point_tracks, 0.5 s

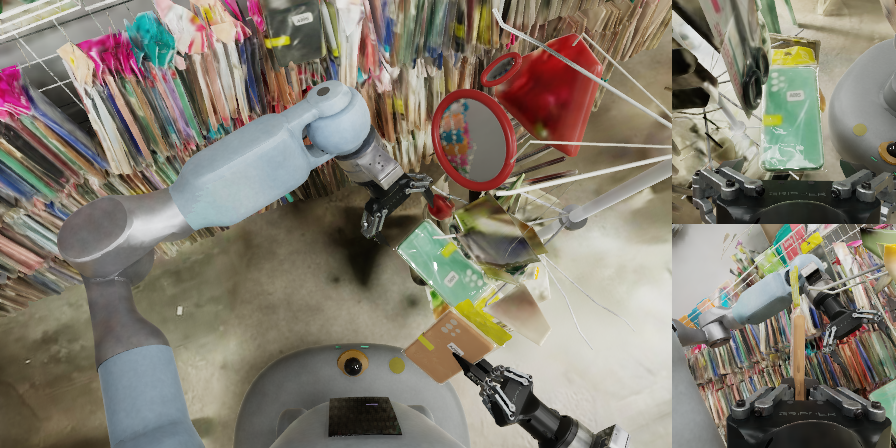R 192 202 821, -76 -63 14, 57 -55 60, 10. L 137 6 959, 46 53 71, -74 67 -2, 103. Camera 1536, 0 -22 -98
0: (523.3, 407.3, 0.804)
1: (456.0, 361.6, 0.812)
2: (464.5, 347.7, 0.830)
10: (385.3, 189.6, 0.873)
11: (386.6, 250.4, 0.958)
12: (436.8, 204.6, 0.960)

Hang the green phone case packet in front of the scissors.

0: (523.3, 407.3, 0.804)
1: (457.5, 359.2, 0.815)
2: (463.0, 350.1, 0.827)
10: (390.5, 198.8, 0.894)
11: (391.2, 257.6, 0.978)
12: (440.4, 212.6, 0.980)
